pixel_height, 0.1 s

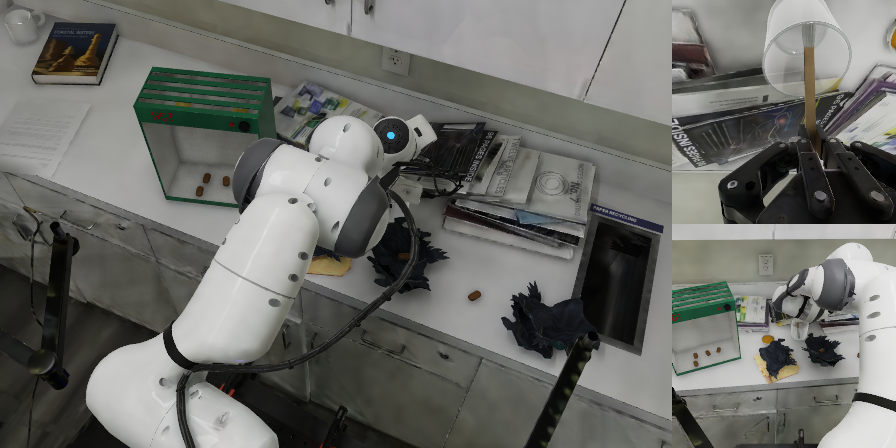R 148 1095 1001, 14 81 56, -96 -2 27, 12. Camera 1227, 0 80 60, 100 0 0

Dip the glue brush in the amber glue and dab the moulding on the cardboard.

R399158136503498497523
